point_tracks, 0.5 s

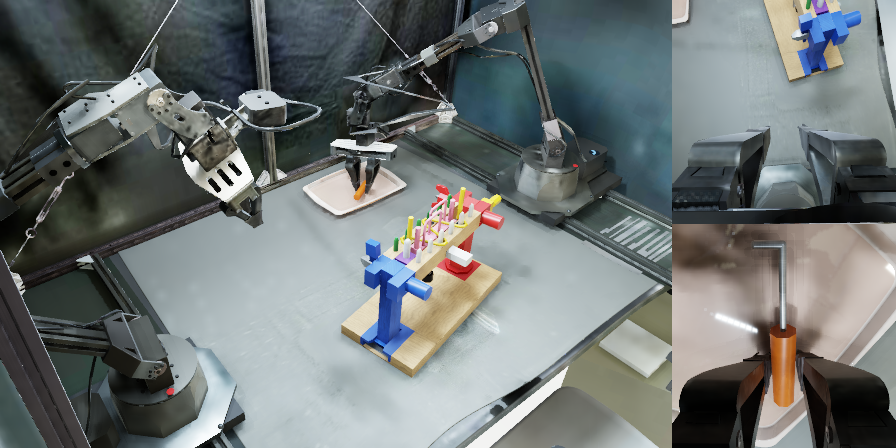R 62 -82 1341, 2 90 43, 92 16 -37, 15. L -116 -13 767, 38 56 73, 54 51 -67, 23. Camera 755, 0 -80 -60
0: (362.4, 140.0, 1.289)
1: (355.5, 188.3, 1.347)
2: (369.3, 190.3, 1.334)
10: (200.5, 157.1, 0.679)
11: (257.2, 222.7, 0.753)
12: (243.4, 206.9, 0.781)

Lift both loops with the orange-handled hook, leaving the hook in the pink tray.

0: (363.7, 142.1, 1.295)
1: (354.7, 189.5, 1.357)
2: (375.1, 192.1, 1.338)
10: (200.4, 157.0, 0.679)
11: (257.2, 222.7, 0.752)
12: (243.3, 206.7, 0.781)
